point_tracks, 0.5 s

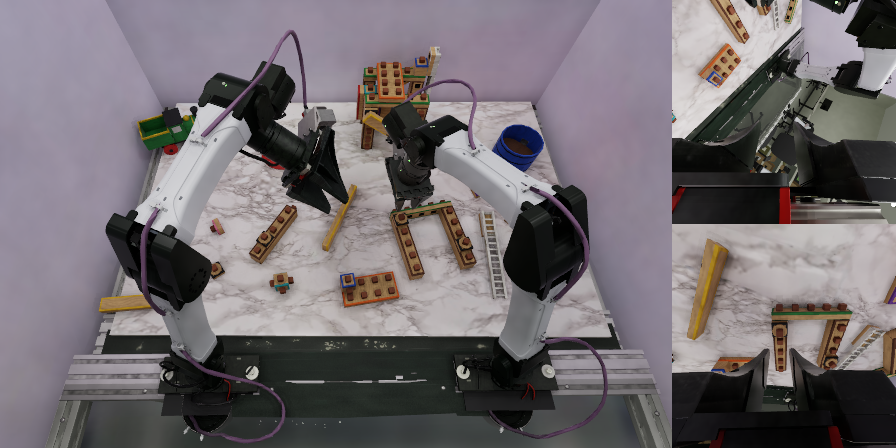R 157 -50 864, -5 24 97, 98 -18 10, 32. L -4 -43 650, 80 46 40, 56 -29 -78, 50. Camera 848, 0 -48 -88
0: (418.5, 184.4, 0.748)
1: (393.7, 204.3, 0.862)
2: (415.7, 200.2, 0.867)
10: (273.8, 162.3, 0.603)
11: (345.4, 191.5, 0.623)
12: (323.1, 205.4, 0.678)

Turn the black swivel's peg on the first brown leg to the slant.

0: (417.1, 189.5, 0.767)
1: (393.0, 208.7, 0.881)
2: (414.7, 204.6, 0.886)
10: (273.8, 162.4, 0.603)
11: (345.4, 191.6, 0.623)
12: (323.1, 205.4, 0.678)
